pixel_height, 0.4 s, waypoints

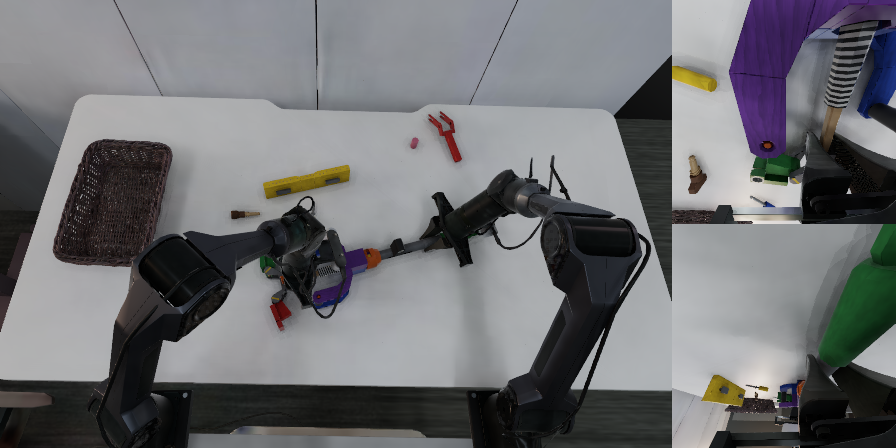R 228 880 354, -49 86 -11, 28 4 -96, 21. L -65 882 265, -13 99 -9, 29 -5 -96, 20. Camera 903, 2 91 41, 100 -3 0

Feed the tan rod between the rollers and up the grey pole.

R428244022498501502479 L297280024504501495513
